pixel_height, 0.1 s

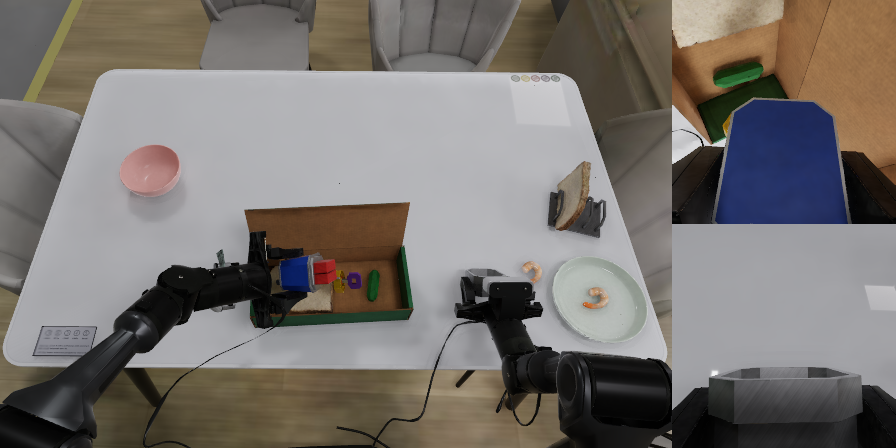R 298 847 345, -1 48 88, 100 0 2, 62. L -62 738 319, 72 57 40, -8 -50 86, 53. Camera 896, 1 87 49, 100 -1 0

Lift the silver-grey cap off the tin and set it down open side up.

R485298024491501499498 L297273158500500500490
